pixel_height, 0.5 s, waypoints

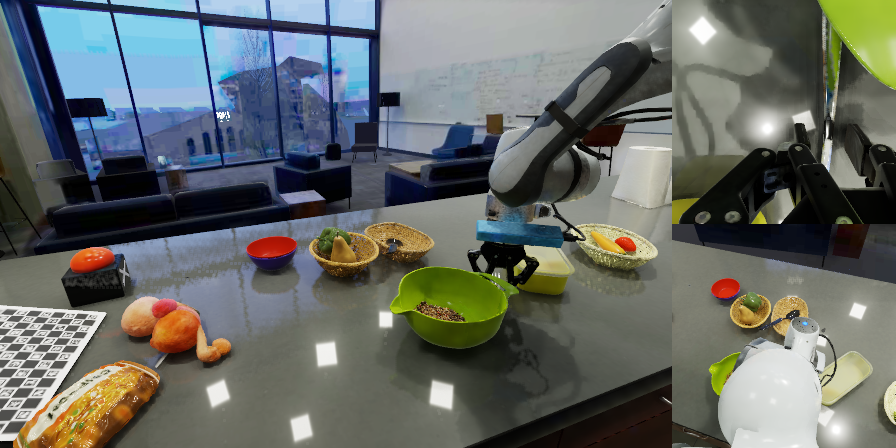R 335 399 611, -4 99 -9, -92 0 38, 34. Camera 416, -1 35 94, 100 4 0

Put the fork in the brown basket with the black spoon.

R496294015500500500467
